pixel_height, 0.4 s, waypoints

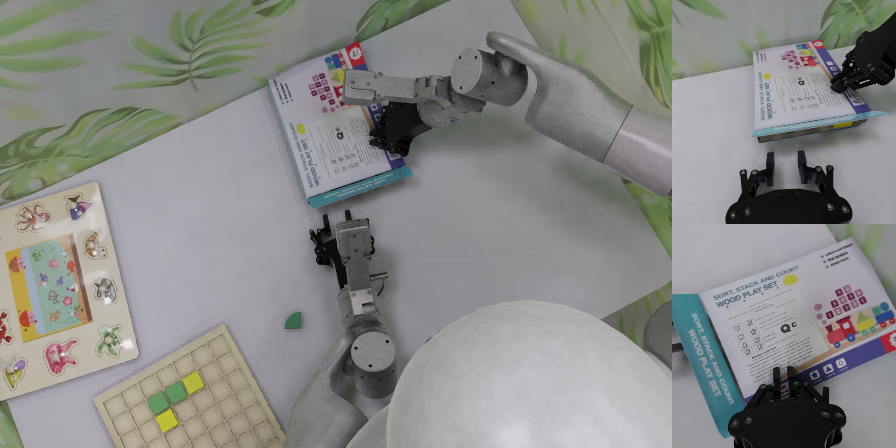R 66 1073 425, -52 86 3, 1 -2 100, 8. L 3 1090 290, -19 43 88, 98 1 21, 27. Camera 1124, 0 97 26, 100 0 0

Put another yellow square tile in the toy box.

R380143043498499498502 L345253044497534500499
